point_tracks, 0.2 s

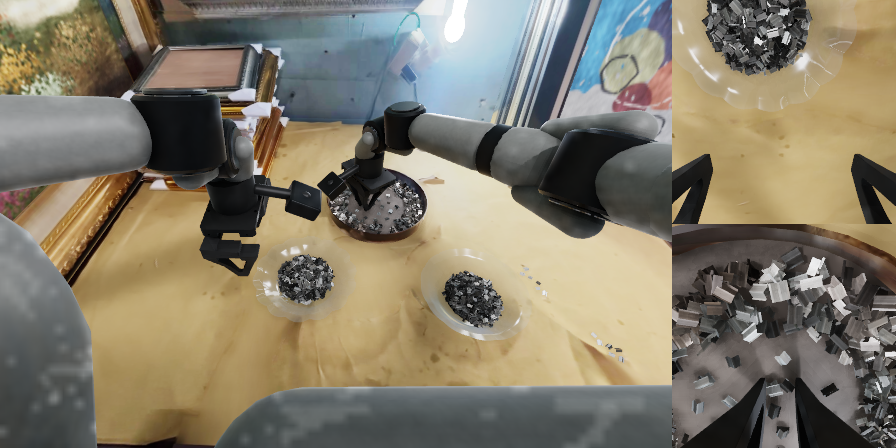R 64 -45 729, -1 69 72, -57 -60 57, 18. L -130 31 488, -2 68 73, 0 73 -68, 89. Base. Camera 511, 1 -69 -72
0: (369.3, 157.9, 0.643)
1: (370.4, 208.5, 0.719)
2: (359.6, 198.8, 0.740)
10: (230.3, 181.5, 0.400)
11: (240.8, 275.8, 0.451)
12: (254.1, 218.1, 0.525)
base: (0.000, 0.000, 0.000)

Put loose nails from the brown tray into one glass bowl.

0: (368.6, 157.8, 0.642)
1: (368.3, 207.2, 0.721)
2: (360.3, 199.9, 0.737)
10: (230.2, 181.4, 0.400)
11: (240.6, 275.7, 0.451)
12: (254.0, 218.0, 0.525)
